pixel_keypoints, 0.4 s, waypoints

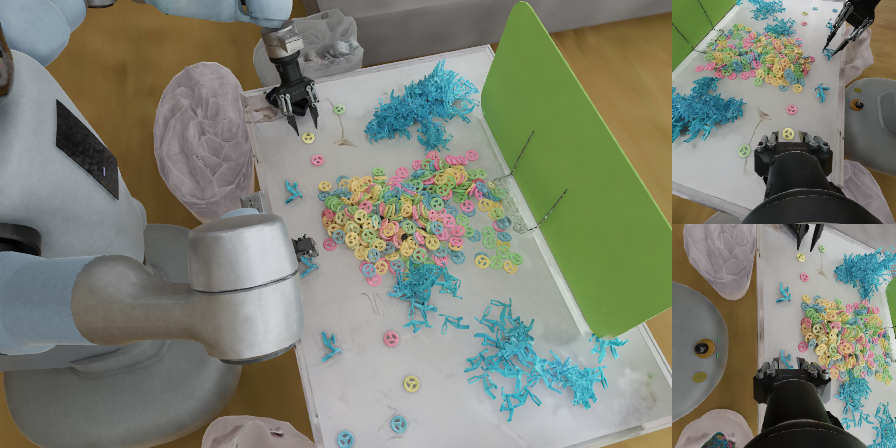R -60 68 1069, 28 16 95, 93 -31 -22, 39. L -70 -228 1215, 23 77 60, -88 43 -21, 46. Camera 1005, 0 -46 -89

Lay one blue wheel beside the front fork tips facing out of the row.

R452565421457579431488565431 L457288500460365501482351499
